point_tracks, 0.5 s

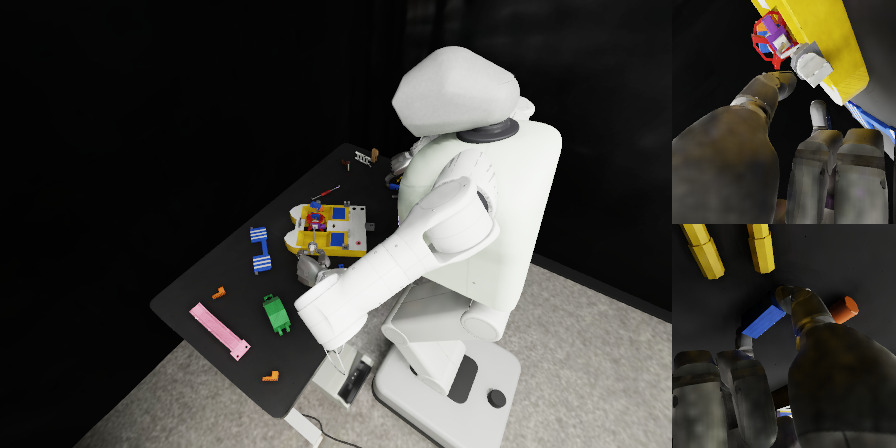R 277 -181 1407, -9 65 75, 98 18 -4, 40, tips -49 -72 199, -47 -124 200, -24 -79 96, -4 -83 91, 16 -88 80. L -85 99 1069, 3 -31 95, -98 15 8, 26, tips -44 77 196, -43 110 196, -25 76 100, -5 79 94, 14 83 85. Camera 935, 0 -67 -74
0: (401.9, 164.6, 1.317)
1: (388.9, 184.0, 1.408)
2: (401.6, 186.3, 1.406)
3: (-0.049, -0.072, 0.199)
4: (-0.047, -0.124, 0.200)
5: (-0.024, -0.079, 0.096)
6: (-0.004, -0.083, 0.091)
7: (0.016, -0.088, 0.080)
10: (308.1, 267.2, 0.955)
11: (305.9, 252.9, 1.071)
12: (318.4, 251.0, 1.067)
13: (-0.044, 0.077, 0.196)
14: (-0.043, 0.110, 0.196)
15: (-0.025, 0.076, 0.100)
16: (-0.005, 0.079, 0.094)
17: (0.014, 0.083, 0.085)

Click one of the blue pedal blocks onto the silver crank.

0: (401.6, 164.4, 1.317)
1: (389.5, 184.0, 1.408)
2: (400.5, 186.0, 1.406)
3: (-0.048, -0.073, 0.198)
4: (-0.047, -0.122, 0.200)
10: (308.1, 267.1, 0.955)
11: (305.5, 252.9, 1.071)
12: (318.8, 251.0, 1.067)
14: (-0.043, 0.109, 0.196)
